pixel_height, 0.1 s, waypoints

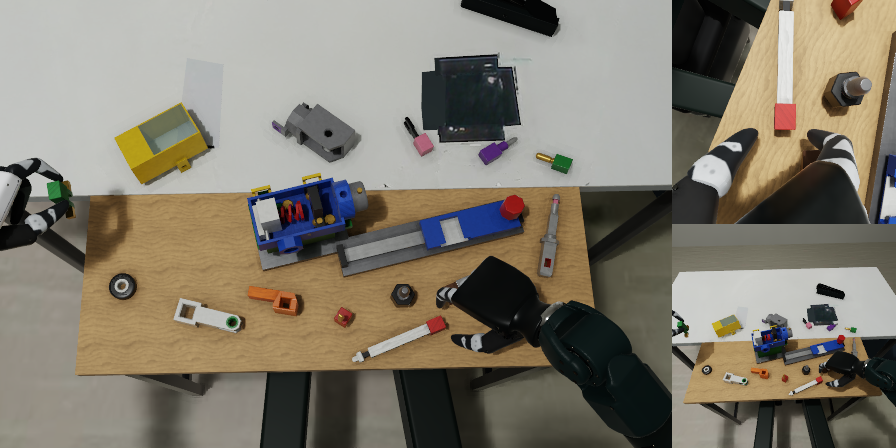R 156 975 158, -41 91 -11, -40 -7 92, 39, tips 9 66 189, 25 124 187, 7 87 132, -14 98 127, -34 112 121. L -335 813 290, 70 59 41, -26 -33 91, 22, tips 11 103 181, 1 134 195, 15 94 146, 37 102 140, 57 114 131. Camera 1017, 0 96 29, 100 0 0

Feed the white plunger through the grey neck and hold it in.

R442322029500500501497t500500500i500500500r500500500 L062192204498501500478t500500500
